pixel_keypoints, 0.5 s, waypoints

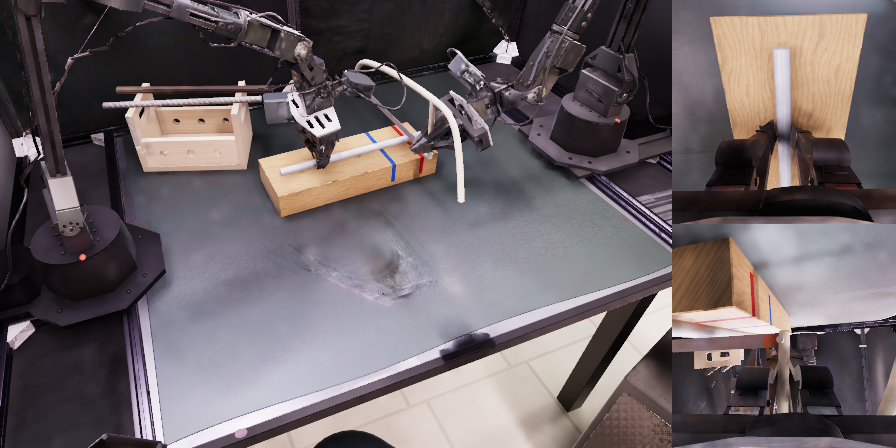R 144 -138 885, -90 43 7, 24 61 -76, 1. L -29 -118 911, 14 69 71, -38 -63 68, 13. Camera 596, -1 -73 -68

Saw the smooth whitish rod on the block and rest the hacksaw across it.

R657357465591398461594405466 L473319505482399499486407509
